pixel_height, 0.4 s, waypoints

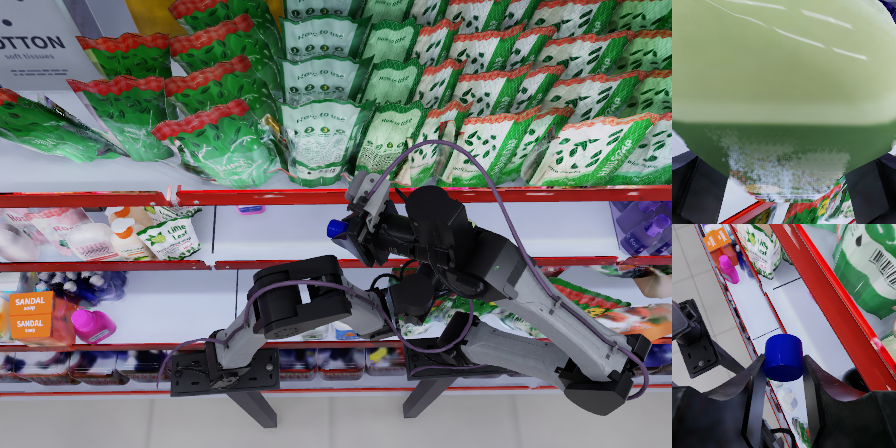R 11 847 377, -85 35 40, 42 -1 91, 29. L 235 1034 447, 53 -7 85, 83 -17 -53, 83. Camera 1178, 0 91 42, 100 0 0

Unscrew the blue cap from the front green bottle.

R344220371520493529471 L493221174521518499460
